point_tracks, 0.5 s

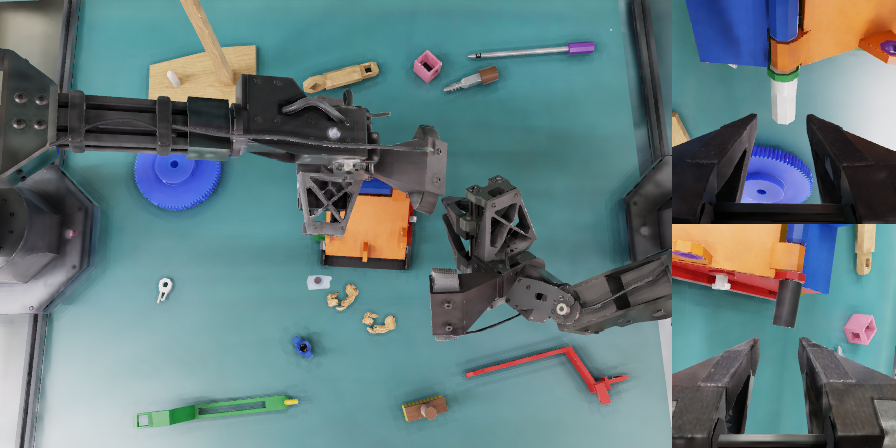R 140 -15 713, -44 -46 77, -13 -82 -56, 21. L -24 -56 722, -18 10 98, -5 99 -11, 26. Camera 792, -5 -22 -97
0: (516.7, 261.3, 0.620)
1: (450.4, 225.5, 0.725)
2: (449.7, 197.6, 0.701)
10: (333.7, 159.1, 0.605)
11: (315.5, 197.3, 0.720)
12: (317.6, 161.3, 0.725)

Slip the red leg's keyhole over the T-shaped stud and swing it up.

0: (545.4, 272.5, 0.613)
1: (477.6, 241.7, 0.722)
2: (465.6, 219.8, 0.699)
10: (333.7, 159.1, 0.605)
11: (315.5, 197.4, 0.720)
12: (317.6, 161.2, 0.725)
